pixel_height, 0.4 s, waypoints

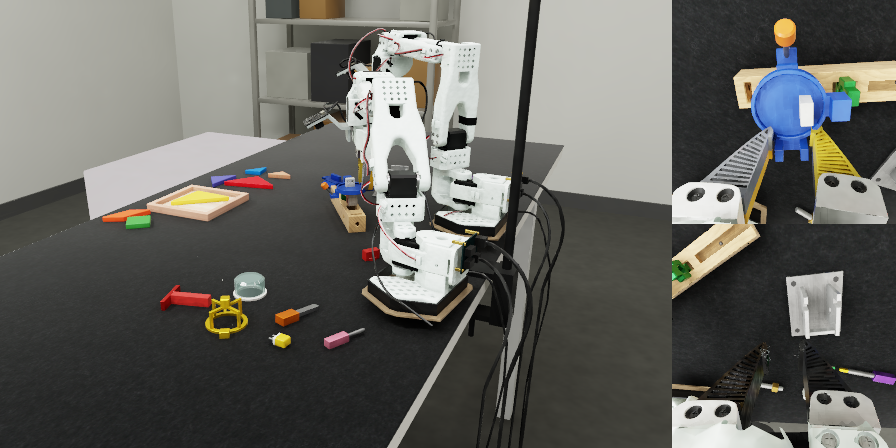R 96 227 1043, -2 100 1, 34 0 94, 15. L 49 273 929, -1 100 2, -10 -2 99, 21. Camera 340, 0 35 94, 100 0 0

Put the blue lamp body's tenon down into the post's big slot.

R393135114500500500499 L369184063496500500479
